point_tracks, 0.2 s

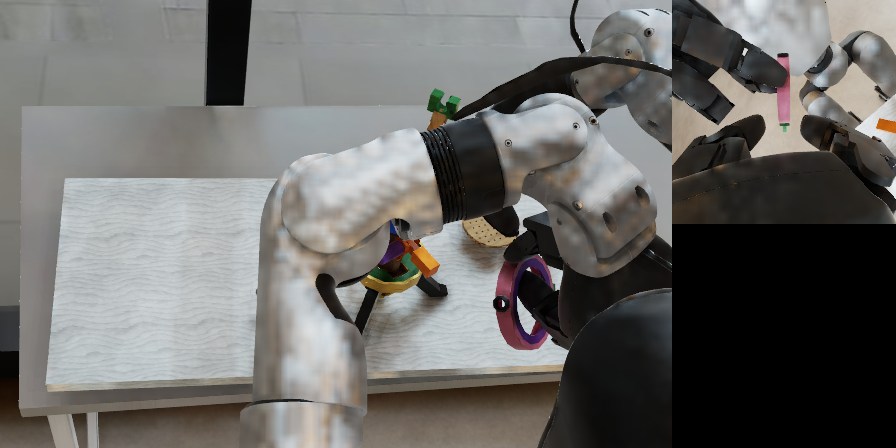R 158 3 696, 0 100 -6, -76 4 65, 31, tips -21 79 124, -19 117 116, -53 60 56. L 144 31 667, -38 -22 90, 33 87 35, 10, tips 1 74 125, 0 90 128, 42 40 58. Camera 780, 14 -61 -78
0: (532.1, 79.1, 0.703)
1: (563.9, 226.6, 0.679)
2: (506.1, 229.0, 0.712)
3: (-0.021, 0.079, 0.124)
4: (-0.019, 0.117, 0.116)
5: (-0.053, 0.060, 0.056)
10: (630.7, 313.0, 0.559)
11: (528.7, 280.5, 0.672)
12: (518.8, 247.2, 0.662)
13: (0.001, 0.074, 0.125)
14: (0.000, 0.090, 0.128)
15: (0.042, 0.040, 0.058)

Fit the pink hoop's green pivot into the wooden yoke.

0: (532.1, 85.1, 0.703)
1: (562.5, 232.9, 0.680)
2: (507.4, 234.9, 0.711)
10: (630.7, 313.1, 0.559)
11: (527.2, 275.2, 0.670)
12: (520.6, 252.8, 0.663)
